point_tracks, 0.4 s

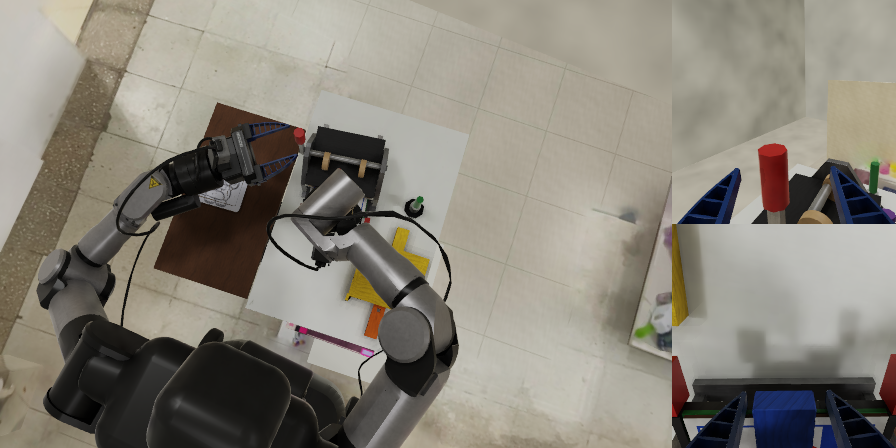R -4 -25 1193, 4 5 100, -98 -20 5, 51. L -96 -161 1066, 95 -29 -9, 27 95 -17, 58. Camera 1245, 0 -18 -98
0: (331.7, 208.9, 1.073)
1: (350.0, 216.1, 1.191)
2: (318.6, 209.7, 1.194)
10: (231.1, 161.0, 1.077)
11: (292.7, 161.1, 1.059)
12: (282.5, 124.7, 1.073)

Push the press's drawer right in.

0: (333.4, 202.6, 1.078)
1: (352.0, 205.5, 1.196)
2: (321.2, 199.1, 1.199)
10: (231.1, 161.1, 1.077)
11: (292.7, 161.5, 1.059)
12: (282.5, 124.6, 1.073)
